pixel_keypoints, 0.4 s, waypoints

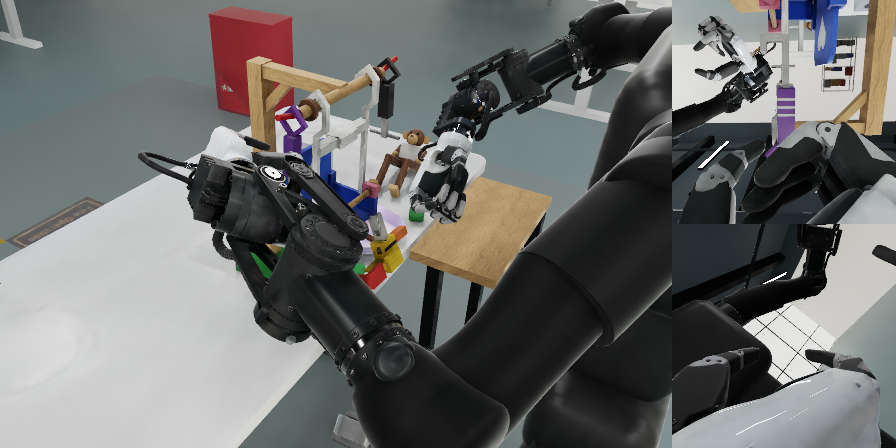R 154 -47 895, -1 26 -97, -59 78 21, 41, tips -3 99 204, -6 162 211, -16 119 142, -33 121 143, -50 129 144. L -75 -93 793, 57 -34 75, -82 -34 46, 32, tips 40 104 199, 44 161 203, 41 120 137, 59 123 134, 77 131 132. Camera 686, 1 -84 -55

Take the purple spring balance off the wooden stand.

R589460438611413436592466415i500501500r500500500 L373431498423379500459400496t500501500i500500500
